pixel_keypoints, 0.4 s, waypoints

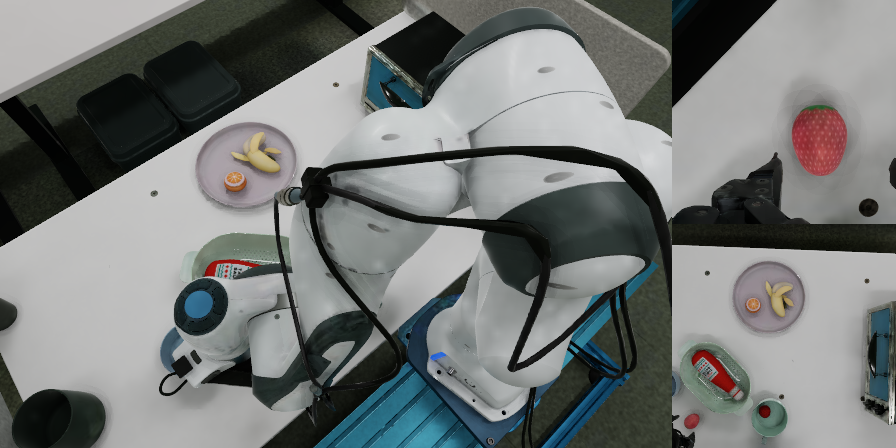R -151 265 887, 1 45 90, -100 -7 4, 66. Camera 1008, 0 -45 -89

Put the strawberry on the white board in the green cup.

R422693578451711570411709567
